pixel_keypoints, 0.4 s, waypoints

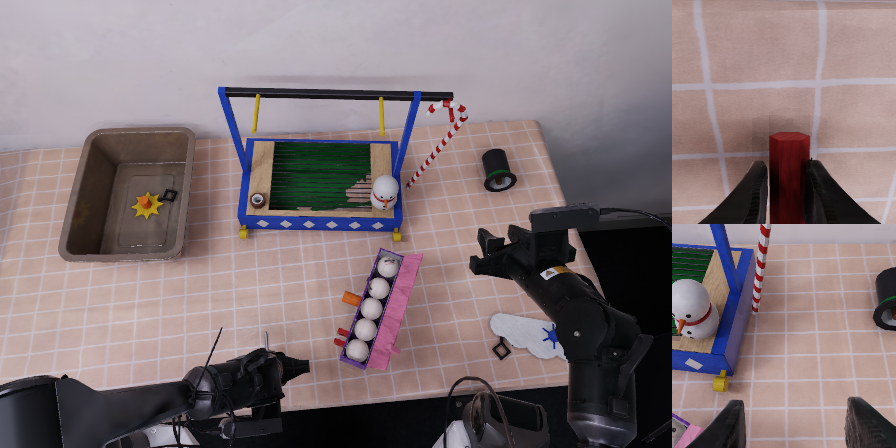R 245 16 654, -14 -42 90, 99 -11 10, 39. L -122 261 782, -9 26 96, -99 7 -12, 16. Camera 856, 2 -43 -90

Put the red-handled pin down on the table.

R707579500642520500682513501 L439722509441712512452712507
